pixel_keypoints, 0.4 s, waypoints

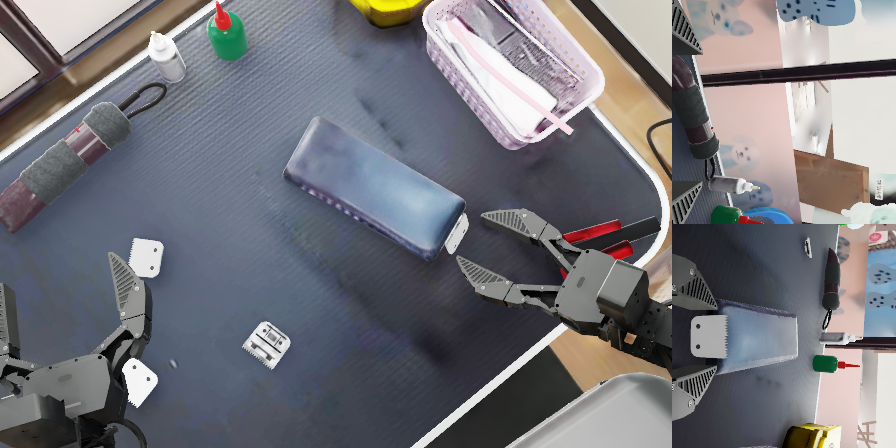R 168 22 936, -77 -38 52, 52 -84 16, 54. L -283 36 806, -27 -86 43, 96 -28 5, 107. Camera 960, 0 -19 -98

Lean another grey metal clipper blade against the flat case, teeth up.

R772563439655541447691455449 L275779521333609522245611530
